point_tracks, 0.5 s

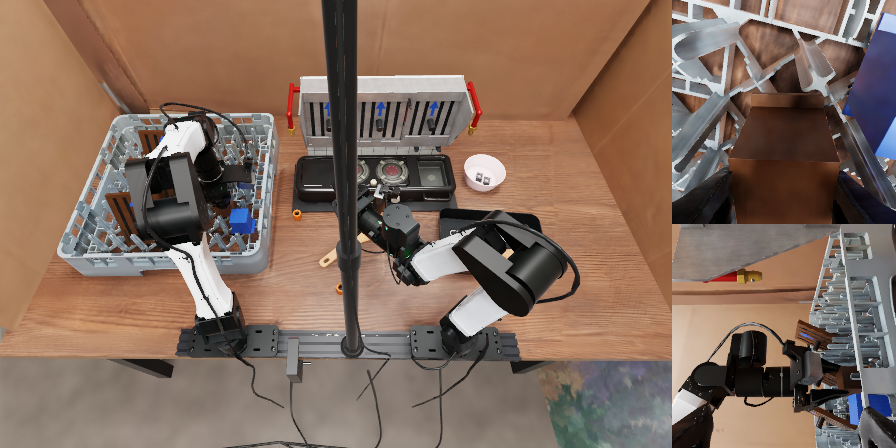R 0 -65 827, -72 -59 38, 1 53 85, 65. L -299 -67 951, 1 52 86, 24 83 -50, 44. Camera 880, -1 -52 -86
0: (375.7, 226.4, 0.781)
1: (335.8, 183.9, 0.791)
2: (336.2, 206.0, 0.863)
10: (208.1, 168.9, 0.848)
11: (223.3, 208.2, 0.935)
12: (221.5, 188.9, 0.967)

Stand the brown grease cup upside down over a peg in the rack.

0: (375.7, 226.4, 0.781)
1: (335.8, 183.8, 0.790)
2: (336.2, 206.1, 0.863)
10: (209.7, 173.7, 0.856)
11: (224.8, 217.4, 0.932)
12: (222.4, 190.7, 0.980)
